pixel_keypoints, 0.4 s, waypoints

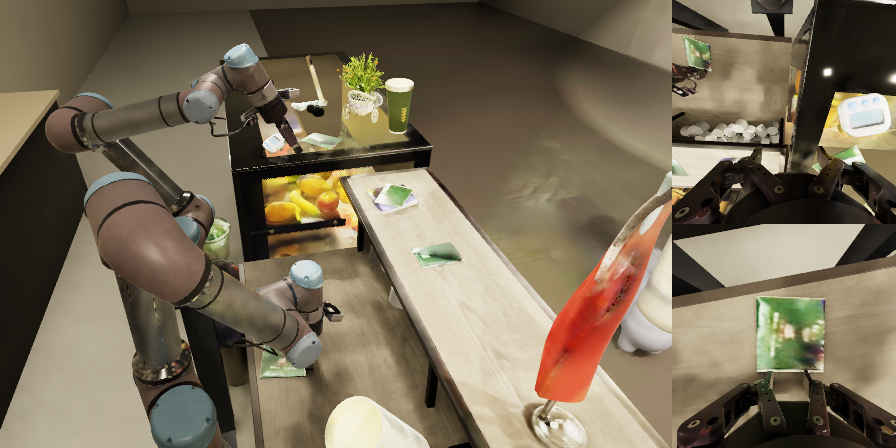R -71 365 1231, 0 82 58, -4 -58 82, 50. L -117 -232 1358, 44 65 62, -28 -55 79, 88. Camera 1019, 1 -82 -58

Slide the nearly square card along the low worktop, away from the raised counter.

R463657497465716500467689494
